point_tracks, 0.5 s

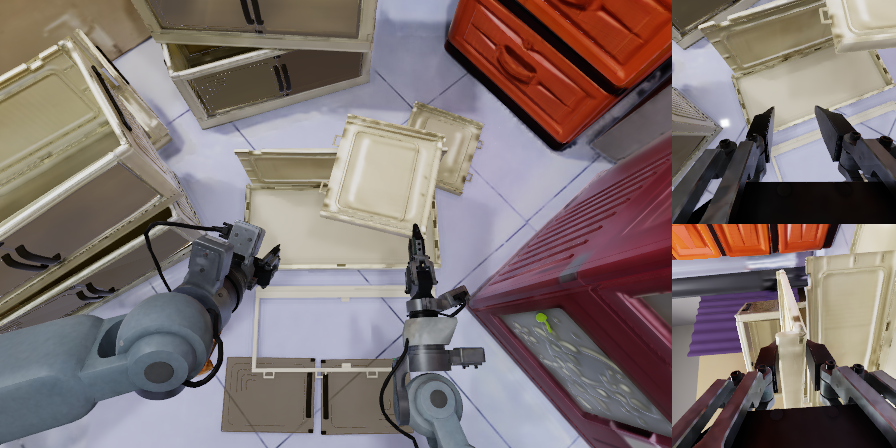R 145 14 746, -3 -94 35, -1 35 94, 25. L -120 35 700, 20 -30 93, 94 32 -10, 39. Camera 1016, 0 -27 -96
0: (421.5, 296.5, 0.704)
1: (416.9, 227.7, 0.725)
2: (412.2, 235.6, 0.767)
10: (237.5, 272.2, 0.588)
11: (282.6, 249.6, 0.697)
12: (251.1, 238.6, 0.703)

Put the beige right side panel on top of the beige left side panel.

0: (422.8, 228.1, 0.732)
1: (431.5, 167.3, 0.762)
2: (429.0, 172.0, 0.781)
10: (237.6, 272.1, 0.588)
11: (282.8, 249.6, 0.698)
12: (250.9, 238.5, 0.703)
